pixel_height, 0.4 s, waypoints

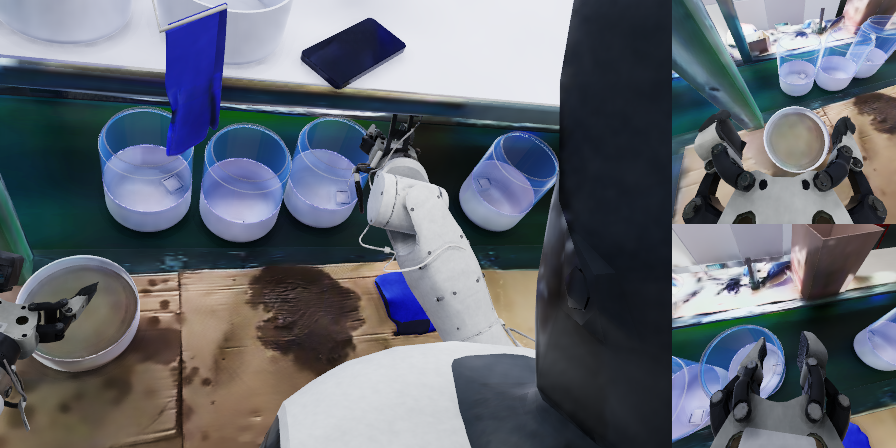R 266 646 676, 4 34 94, 100 0 -4, 44. L -207 657 325, 8 27 96, 100 2 -9, 120. Camera 879, 21 80 57, 97 -26 0

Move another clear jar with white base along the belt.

R381136226498499500501
